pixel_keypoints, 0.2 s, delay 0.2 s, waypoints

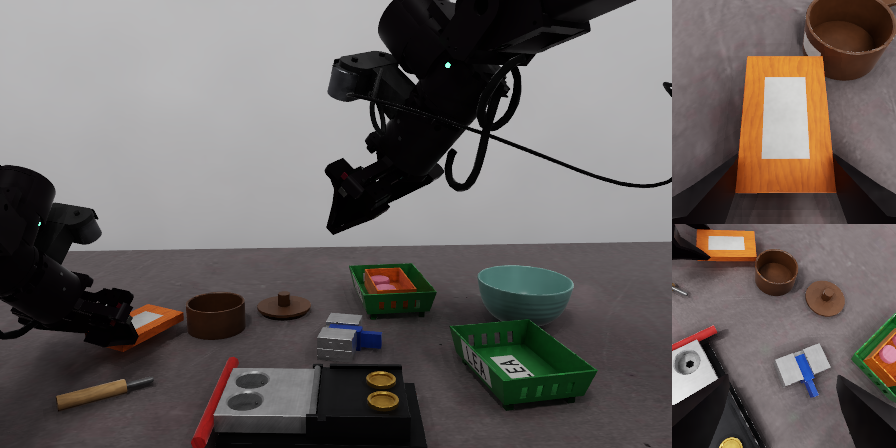R 21 -11 588, -49 61 63, 56 -33 76, 70. L -258 124 670, 33 53 78, 89 11 -44, 59. Camera 307, 0 -97 -23

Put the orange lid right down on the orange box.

R587333411483503398527449425 L197548481297634487254618480
